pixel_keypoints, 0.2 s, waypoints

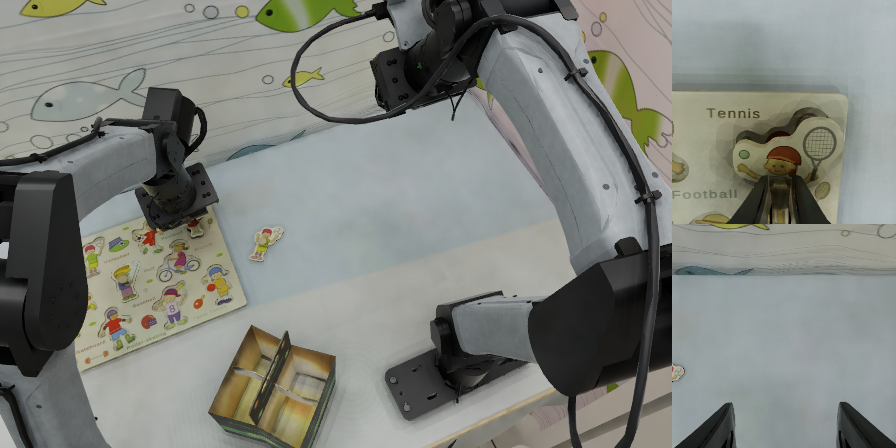R 79 -165 637, -23 0 97, 91 -34 22, 50. L -230 -15 809, -5 30 95, 89 -42 18, 11. Camera 709, 0 -53 -85

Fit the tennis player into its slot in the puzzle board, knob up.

R605257500540313501586291499 L335447501360485499349493502
